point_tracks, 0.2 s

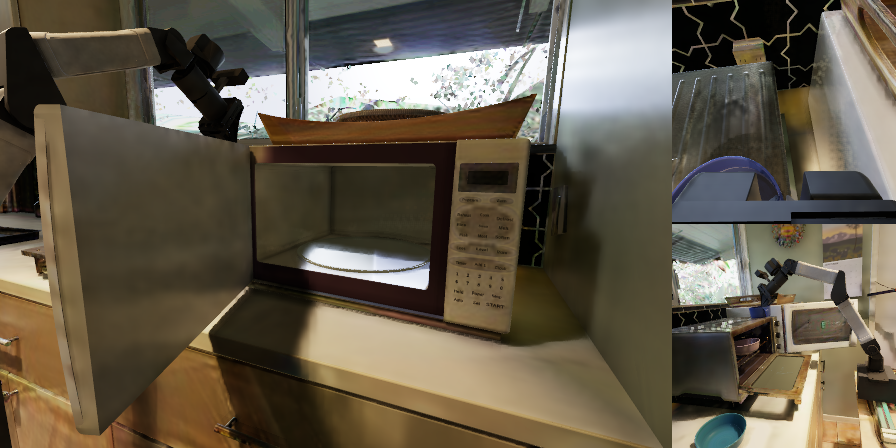R -249 -168 780, 36 50 79, 87 14 -48, 6. Camera 260, 1 -99 -17
0: (197.0, 115.6, 0.685)
1: (227.9, 153.4, 0.786)
2: (235.6, 153.9, 0.774)

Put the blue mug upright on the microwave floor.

0: (193.4, 105.7, 0.675)
1: (226.6, 144.1, 0.776)
2: (232.7, 144.4, 0.767)
